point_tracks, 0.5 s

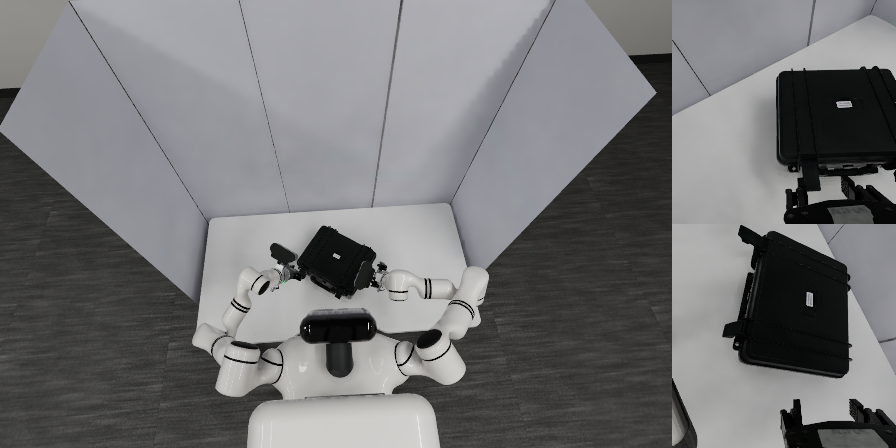R 156 191 1376, -8 2 100, 36 -93 4, 60. L -149 181 1393, 28 2 96, 86 43 -26, 46. Camera 1512, 0 -48 -88
0: (383.5, 278.4, 1.256)
1: (373.1, 284.0, 1.374)
2: (380.6, 264.3, 1.378)
10: (284.4, 274.3, 1.278)
11: (304.5, 274.8, 1.385)
12: (290.2, 266.9, 1.402)

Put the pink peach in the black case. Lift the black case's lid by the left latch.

0: (383.4, 278.4, 1.256)
1: (373.0, 284.2, 1.374)
2: (380.6, 264.2, 1.378)
10: (283.8, 274.2, 1.279)
11: (303.7, 274.8, 1.386)
12: (289.2, 266.7, 1.403)
